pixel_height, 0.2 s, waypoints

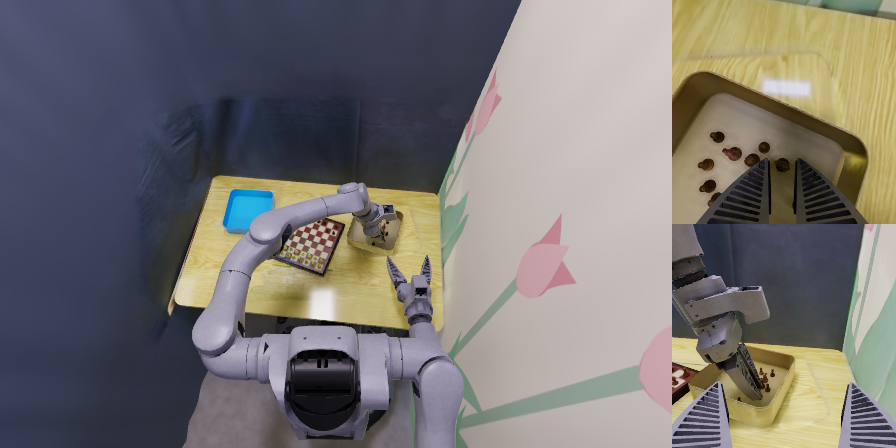R 226 1100 449, 0 36 93, 100 -1 1, 119. L 163 1243 602, 35 94 3, 8 0 -100, 25. Camera 1272, -1 88 47, 100 1 0

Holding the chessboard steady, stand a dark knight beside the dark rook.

L382237027500499500494
